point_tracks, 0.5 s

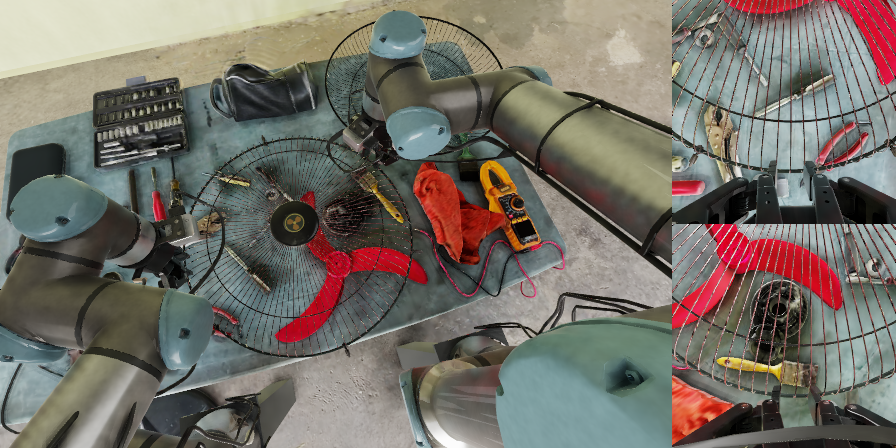R 83 -152 714, -1 34 94, -72 -65 23, 33. L -307 83 627, -1 33 94, 34 89 -31, 31. Camera 757, 0 -34 -94
0: (379.3, 124.3, 0.602)
1: (380.7, 165.0, 0.708)
2: (363.4, 151.1, 0.721)
10: (150.8, 249.9, 0.514)
11: (185.9, 277.1, 0.619)
12: (181.2, 253.5, 0.635)

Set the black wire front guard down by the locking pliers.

0: (342.8, 109.9, 0.564)
1: (345.4, 150.8, 0.674)
2: (338.7, 145.4, 0.679)
10: (90.7, 243.6, 0.477)
11: (138.3, 266.4, 0.587)
12: (136.9, 256.4, 0.594)
